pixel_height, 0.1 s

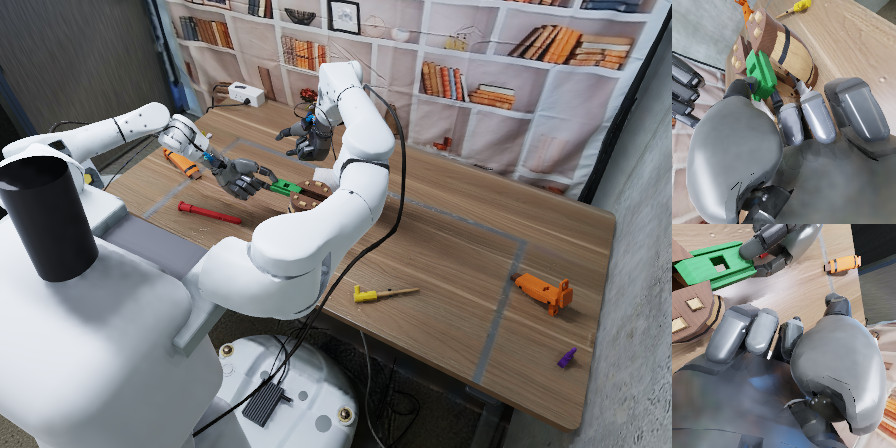R -143 753 996, -91 41 1, -41 -91 -9, 47, tips -66 -135 233, -63 -195 232, -28 -136 138, -7 -141 132, 7 -152 120. L -163 808 898, 90 2 -45, -2 100 0, 19, tips -62 152 219, -63 183 220, -32 148 126, -15 158 120, 5 162 111. Camera 965, 0 73 68, 100 0 0

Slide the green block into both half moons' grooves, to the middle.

R284147212500500500502t500500500i500501500 L278186157500500500481t500500500i500500500m500500500l500500500
